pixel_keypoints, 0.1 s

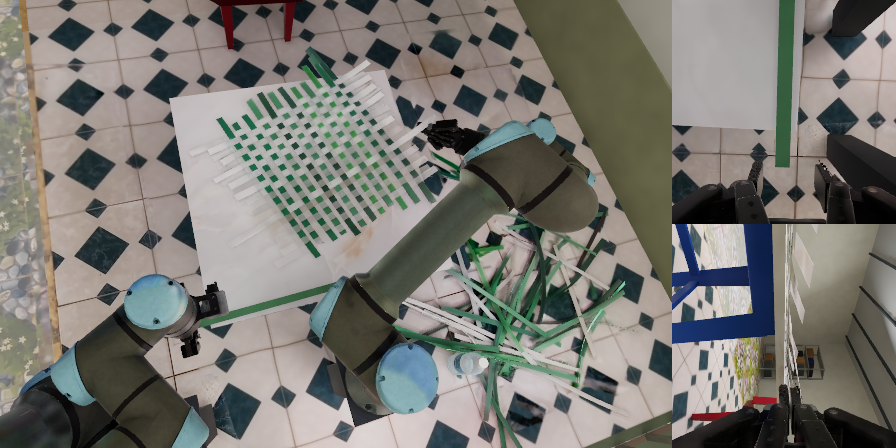R 237 -270 1190, -95 -31 -4, 15 -33 -93, 3. L -297 206 879, -14 33 93, 30 91 -28, 48. Camera 989, 15 -33 -93

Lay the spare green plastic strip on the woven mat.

R626374497584355493586350499 L346639506361676505353624506
